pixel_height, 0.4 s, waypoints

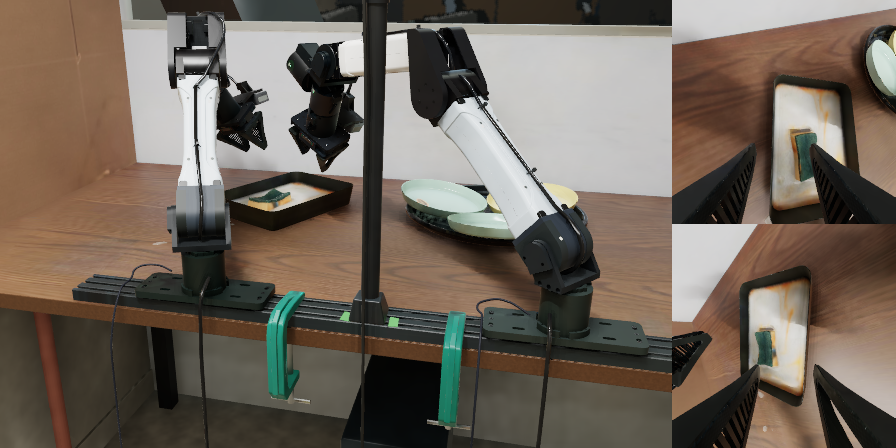R -41 304 1252, -14 82 56, 68 49 -54, 54. L -179 308 1391, 51 80 31, 75 -23 -62, 54. Camera 438, 0 33 94, 100 0 0

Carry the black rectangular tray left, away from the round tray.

R315160131499500500499 L254147126499500500499
